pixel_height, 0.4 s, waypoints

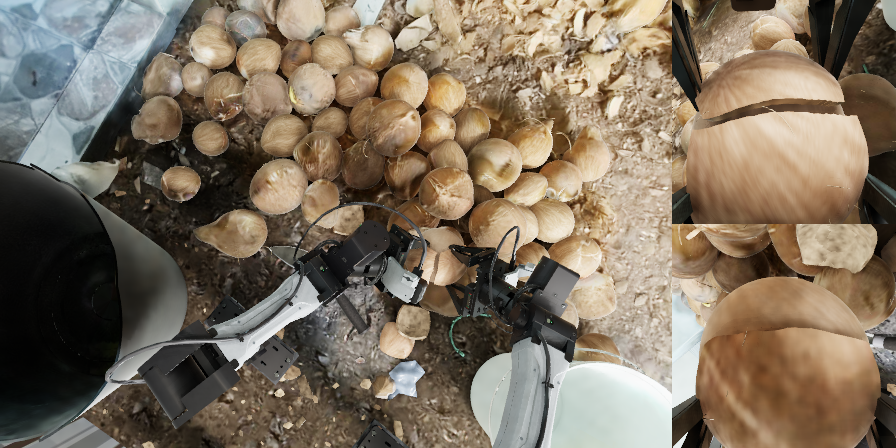R 229 827 46, -52 69 51, 0 59 -80, 81. L 157 834 60, 85 53 5, -26 50 -83, 79. Camera 1099, 0 99 16, 100 0 0

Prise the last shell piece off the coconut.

R455273294537449459486 L400261300491499487458
